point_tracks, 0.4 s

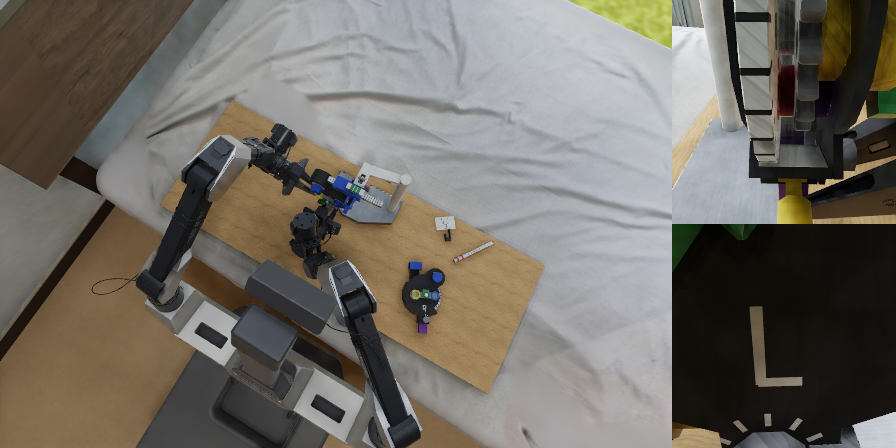R -10 -58 1173, 43 -67 61, 88 45 -14, 24. L -61 -99 1153, 76 50 41, -45 87 -22, 14. Camera 1229, 0 -23 -97
0: (313.8, 231.8, 1.100)
1: (326.1, 201.5, 1.176)
2: (339.0, 208.0, 1.170)
10: (282.0, 167.8, 1.104)
11: (312.7, 195.4, 1.149)
12: (318.0, 185.6, 1.157)

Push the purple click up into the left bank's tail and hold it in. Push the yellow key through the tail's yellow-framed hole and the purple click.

0: (314.0, 231.8, 1.100)
1: (329.7, 203.3, 1.174)
2: (335.6, 206.2, 1.171)
10: (283.2, 168.2, 1.103)
11: (314.9, 193.8, 1.150)
12: (318.1, 188.0, 1.154)
